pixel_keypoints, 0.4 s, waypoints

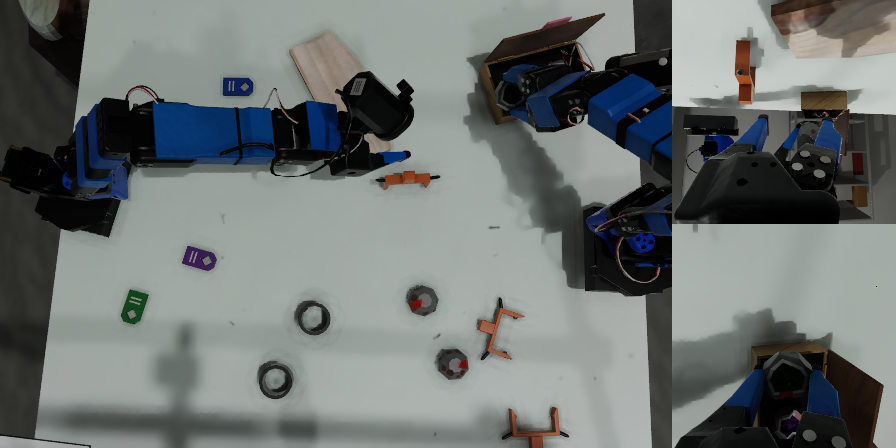R 217 -155 681, -19 -15 97, -28 -94 -20, 35. L 69 -98 670, 82 0 57, -12 -98 17, 47. Camera 722, 0 -16 -99

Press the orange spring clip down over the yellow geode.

R739295500681320495677296505 L481371519567338503575423502
